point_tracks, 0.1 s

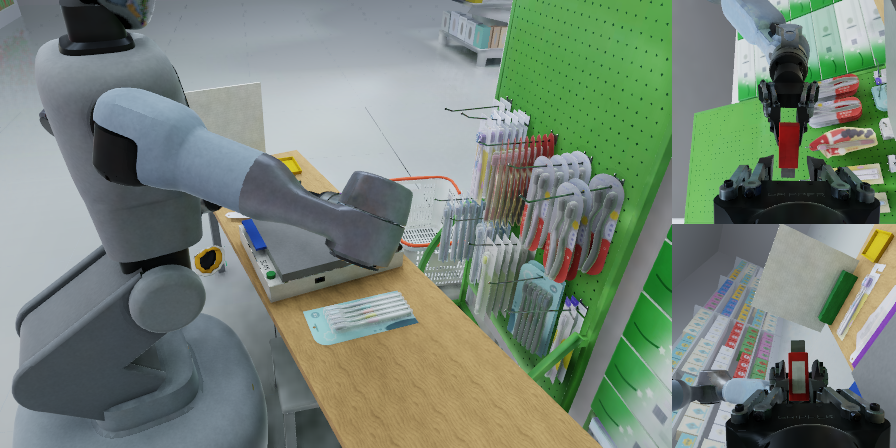R -149 -80 1192, -70 -24 68, 38 68 63, 22. L -153 -94 1212, 91 -14 -40, 38 68 62, 37. Camera 1229, 0 -84 -54
0: (306.8, 201.2, 1.111)
1: (270.2, 184.6, 1.179)
2: (278.1, 197.1, 1.205)
10: (233.7, 193.7, 1.260)
11: (279.1, 194.3, 1.230)
12: (268.4, 177.2, 1.194)

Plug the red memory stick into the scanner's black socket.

0: (306.8, 201.1, 1.110)
1: (272.3, 187.9, 1.185)
2: (276.1, 193.8, 1.198)
10: (233.7, 193.7, 1.260)
11: (279.2, 194.4, 1.230)
12: (268.3, 177.0, 1.194)
